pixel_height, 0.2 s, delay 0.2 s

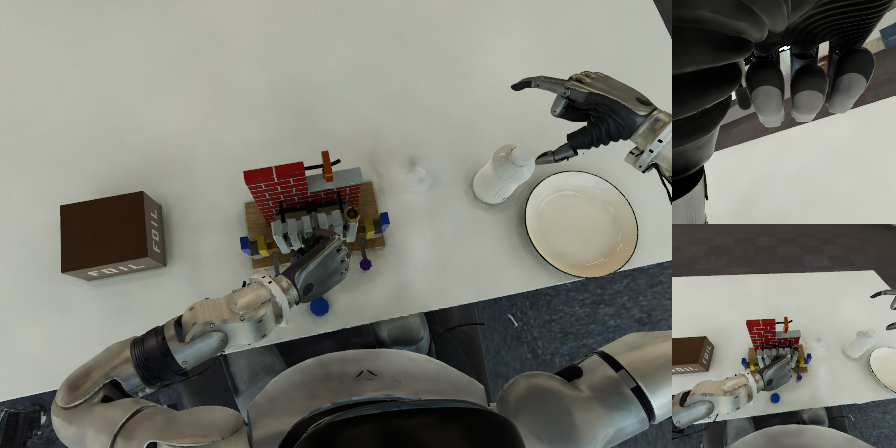R 248 491 271, -65 76 -2, 36 28 -89, 79, tips -16 -47 140, -16 -144 133, 3 -76 82, 19 -75 79, 34 -83 75. L -26 622 145, -16 69 70, 98 1 20, 42, tips -13 70 134, -13 125 132, 1 81 78, 15 83 79, 31 83 74. Camera 718, 0 96 28, 100 0 0

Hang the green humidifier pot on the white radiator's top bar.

R550152146471572535505t500500500i500500500 L318248095500500500486t500500500
